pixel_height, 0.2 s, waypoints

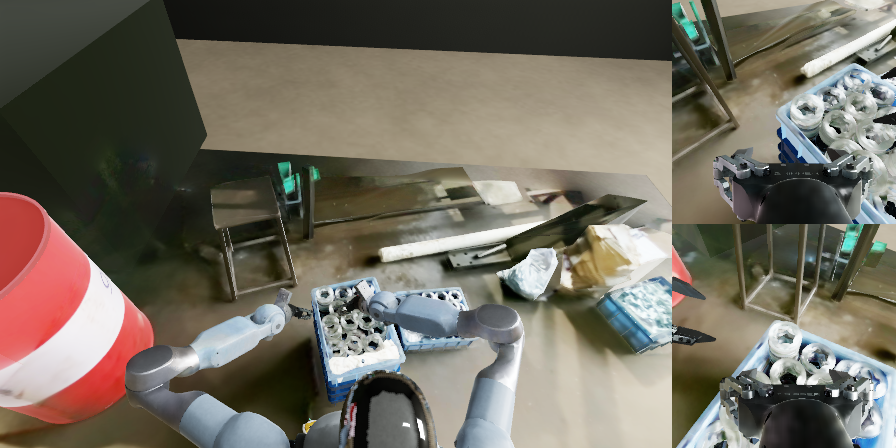R 48 1230 644, -40 79 47, 76 0 65, 101. L -126 1233 624, 25 79 56, 91 0 -41, 102. Camera 1782, 1 76 65, 100 -1 0

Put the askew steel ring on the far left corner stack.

done
